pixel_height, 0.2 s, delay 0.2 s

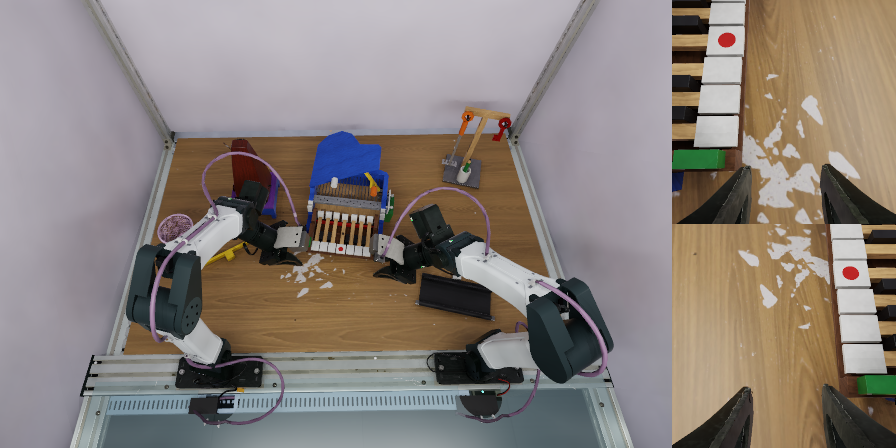R 99 862 370, -71 70 7, 11 1 99, 36. L -98 866 403, 68 73 -9, -12 -1 -99, 36. Camera 968, -1 87 50, 100 1 0

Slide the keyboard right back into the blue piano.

R375268091498502500501 L303260092497499498499
